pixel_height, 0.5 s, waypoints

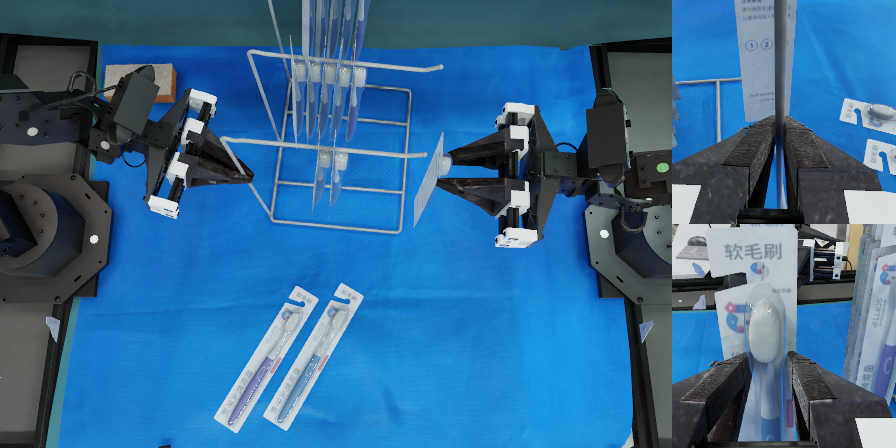R 125 516 185, -100 5 8, 8 1 100, 19. L -107 589 206, 93 26 -26, -26 -2 -97, 2. Camera 768, 1 97 24, 100 -1 0

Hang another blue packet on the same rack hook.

R442169260500500502486 L244175179500500500498
